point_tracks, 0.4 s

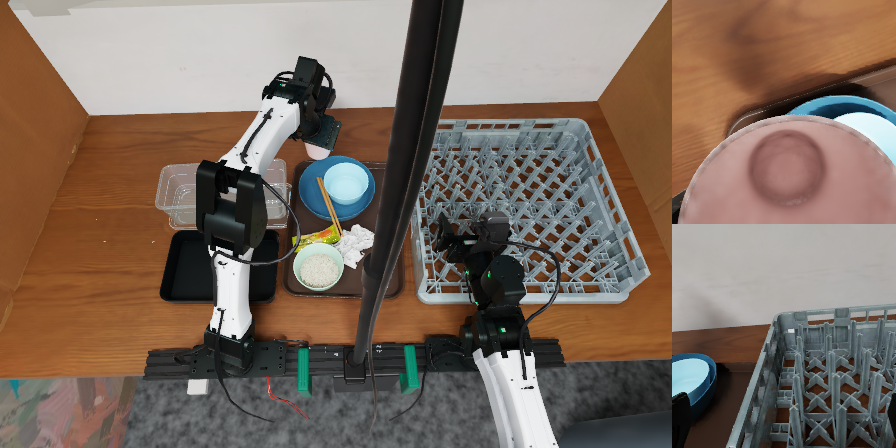R 266 -13 826, -10 -83 54, 99 -2 14, 93. L -44 -211 959, 18 5 98, 93 31 -19, 73. Camera 914, -1 -50 -87
0: (481.5, 269.7, 0.761)
1: (438.4, 218.4, 0.818)
2: (489.7, 217.3, 0.834)
10: (304.9, 120.9, 0.841)
11: (335.9, 141.5, 0.950)
12: (300.1, 131.2, 0.968)

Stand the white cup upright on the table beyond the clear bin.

0: (481.5, 269.7, 0.760)
1: (438.4, 218.4, 0.818)
2: (489.8, 217.2, 0.834)
10: (284.2, 114.3, 0.859)
11: (314.3, 135.0, 0.971)
12: (280.5, 127.5, 0.984)
